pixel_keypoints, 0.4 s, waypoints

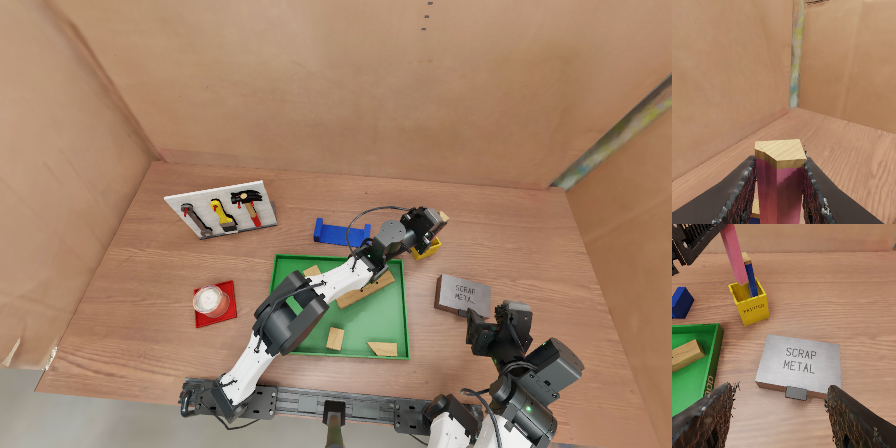R 344 210 657, 8 -44 89, 99 10 -4, 58. L 276 -9 762, 87 -43 24, 50 77 -41, 30. Camera 881, 1 -48 -87

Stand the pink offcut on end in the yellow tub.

R672703500629633500666638500 L558531563595508568591499551
